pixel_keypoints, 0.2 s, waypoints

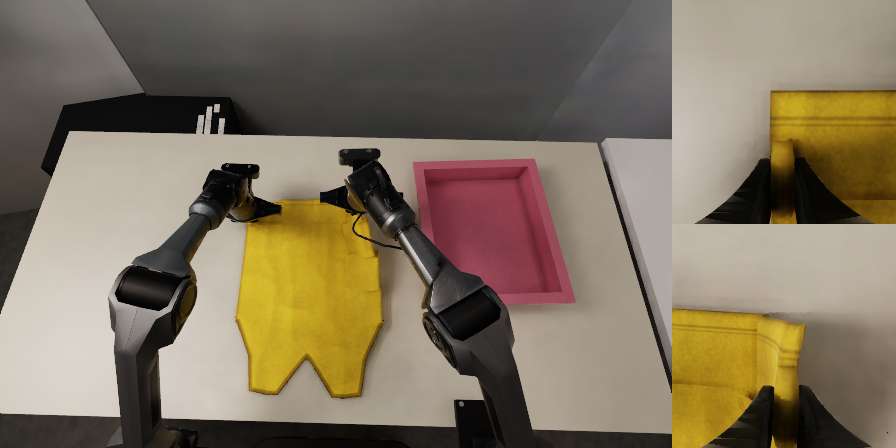R 50 -46 888, 0 10 100, 100 1 0, 12. L -202 -18 973, -1 23 97, 100 4 0, 12. Camera 887, 0 -43 -90

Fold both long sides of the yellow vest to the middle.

R513455498508464499517464499 L404467500419489500410488500
